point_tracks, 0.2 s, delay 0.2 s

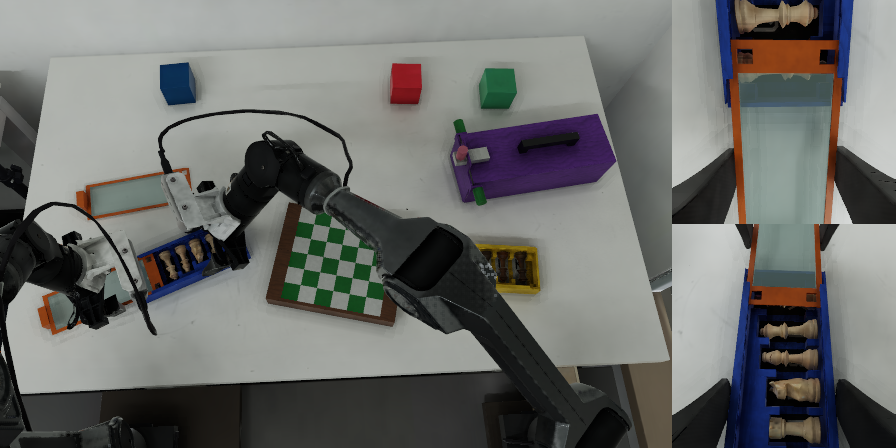R -207 39 868, -59 52 62, -42 -85 32, 69. L -342 98 847, 11 31 94, 40 86 -33, 63. Camera 853, 0 -37 -93
0: (239.1, 207.2, 0.794)
1: (211.9, 274.6, 0.853)
2: (192.2, 225.0, 0.882)
10: (63.7, 270.7, 0.734)
11: (116.7, 314.1, 0.833)
12: (101.8, 264.6, 0.861)

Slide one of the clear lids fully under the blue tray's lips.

0: (239.1, 207.4, 0.794)
1: (207.3, 262.9, 0.860)
2: (196.7, 236.3, 0.875)
10: (68.3, 268.2, 0.733)
11: (117.4, 299.6, 0.839)
12: (109.6, 274.3, 0.853)
